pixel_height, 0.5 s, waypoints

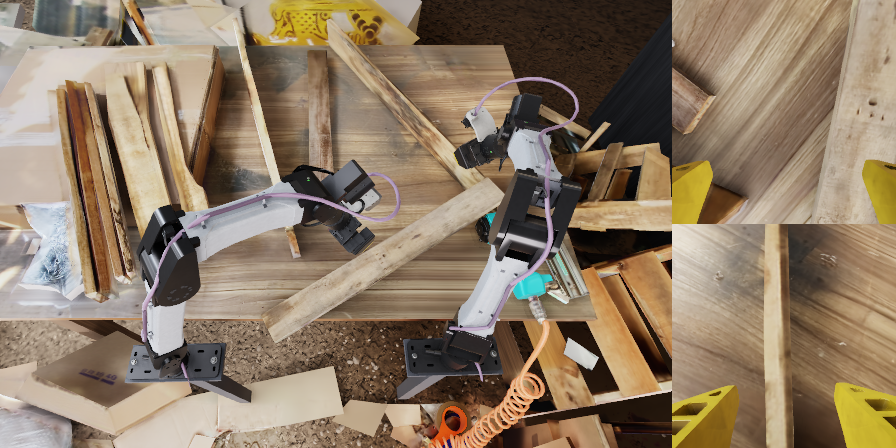R 345 759 660, -25 77 59, 86 -11 50, 59. L 23 756 432, 28 91 30, 64 5 -77, 94. Camera 903, -1 87 50, 100 1 0

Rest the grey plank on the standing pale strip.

R470149144500500500501 L350260125490516505501
